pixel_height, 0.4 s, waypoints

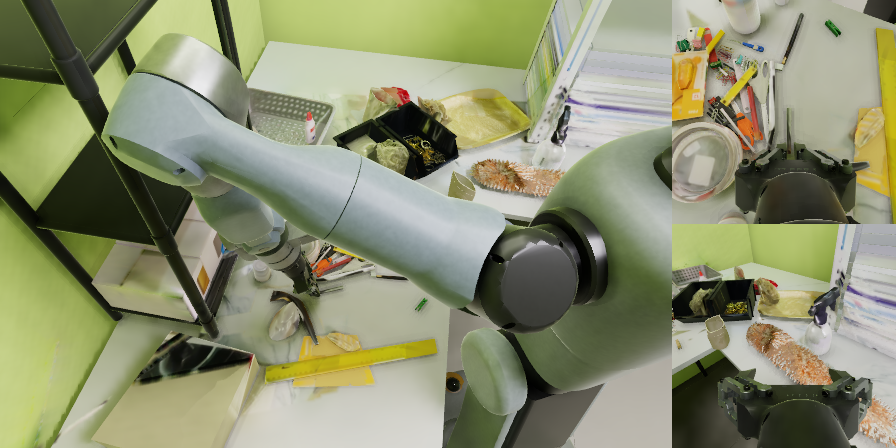R 596 747 675, -46 57 68, 84 4 53, 103. L -43 864 470, 30 95 8, 23 0 -97, 12. Camera 875, 0 80 60, 100 0 0

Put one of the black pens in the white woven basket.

L317291011500500500488
